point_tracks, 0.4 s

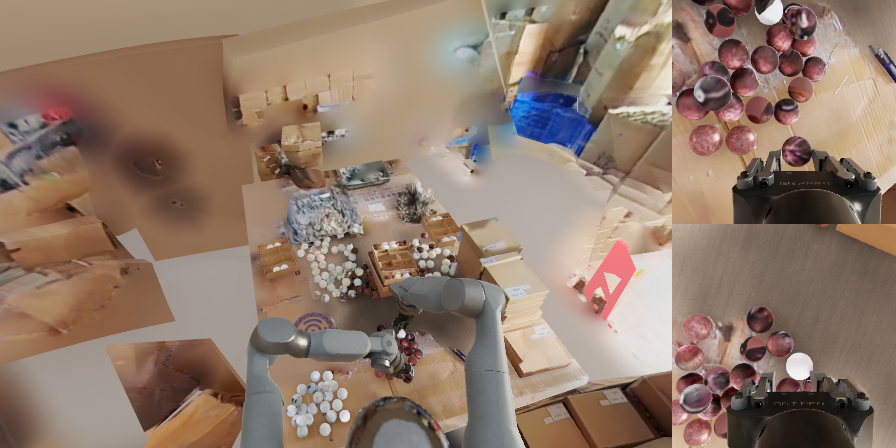R 265 441 1317, 1 71 71, 83 -40 39, 42. L 263 571 1186, 42 62 67, 90 -18 -40, 36. Camera 1310, -2 -71 -71
0: (404.3, 316.1, 1.232)
1: (394.5, 334.7, 1.305)
2: (405.7, 326.7, 1.329)
10: (397.3, 366.9, 1.106)
11: (414.2, 377.4, 1.175)
12: (399.2, 377.1, 1.197)

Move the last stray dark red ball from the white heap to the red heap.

0: (405.4, 315.3, 1.238)
1: (395.9, 333.9, 1.311)
2: (407.0, 325.9, 1.335)
10: (398.7, 367.3, 1.111)
11: (414.3, 377.2, 1.183)
12: (402.3, 377.4, 1.200)
